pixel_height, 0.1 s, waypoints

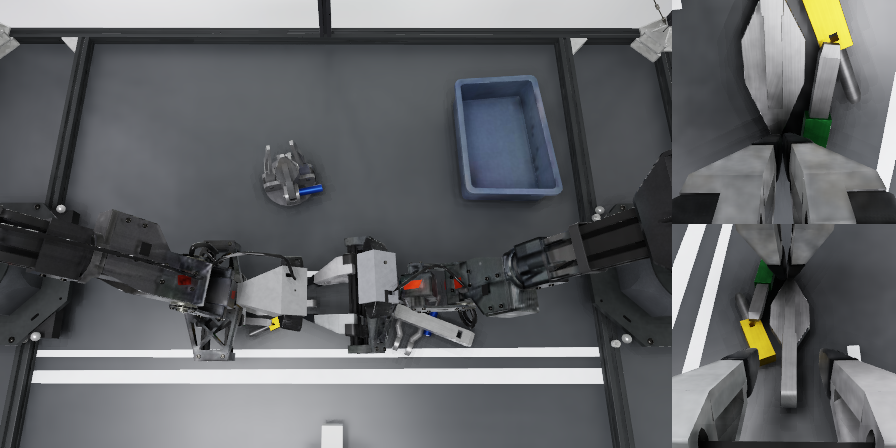R -44 661 89, -91 40 -2, -2 0 100, 34. L -158 692 83, -1 100 -1, 0 -1 -100, 0. Camera 704, -1 96 29, 100 1 0

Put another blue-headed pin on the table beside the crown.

R309300043500500500501 L240306015500500499500
